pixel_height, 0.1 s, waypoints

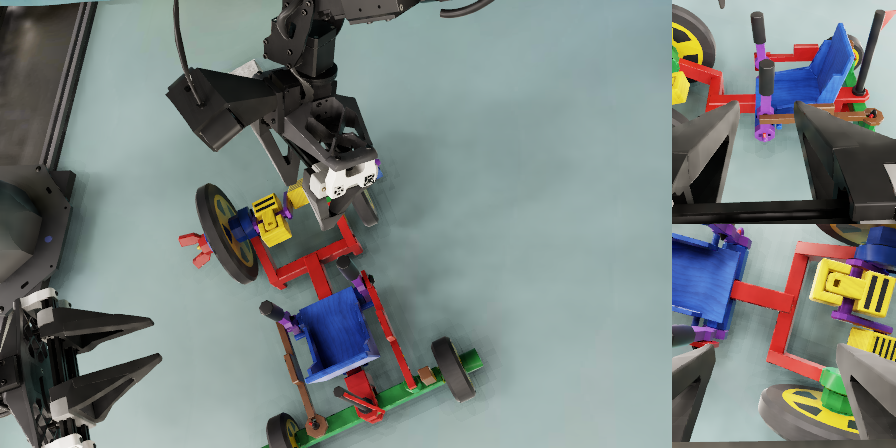R -187 566 269, -31 85 -41, -59 17 79, 66. L -335 539 125, 91 25 35, 36 -1 -93, 29. Camera 707, -25 89 37, 96 27 0

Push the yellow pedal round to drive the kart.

R283173143498525500499 L140346167501500500501
